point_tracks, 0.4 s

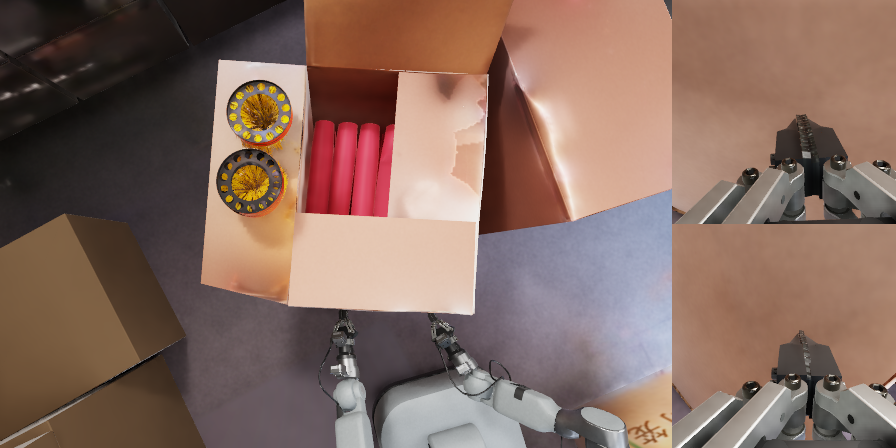R 336 311 1367, -45 -79 41, 76 -58 -28, 0. L 25 293 1342, -6 -87 49, 89 -26 -36, 0. Camera 1794, 0 -8 -100
0: (446.1, 338.5, 1.318)
1: (425.0, 310.0, 1.370)
2: (429.6, 307.2, 1.364)
10: (345.2, 339.1, 1.283)
11: (345.3, 304.6, 1.338)
12: (340.3, 305.6, 1.345)

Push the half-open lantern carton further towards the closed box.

0: (451.4, 337.8, 1.310)
1: (428.7, 310.2, 1.364)
2: (433.1, 307.1, 1.359)
10: (361.0, 338.1, 1.296)
11: (357.4, 303.8, 1.347)
12: (352.5, 305.3, 1.354)
